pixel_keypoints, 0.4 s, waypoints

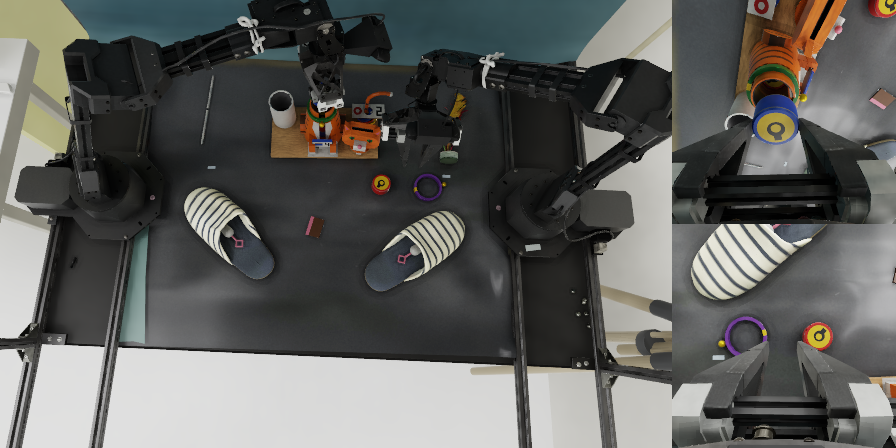R 158 -127 878, -5 73 68, -100 -6 -2, 25. L -31 -260 836, -3 23 97, 26 94 -22, 41. Camera 943, 1 -23 -97

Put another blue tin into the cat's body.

R589367520591419546573424544 L484246501488320502482287499
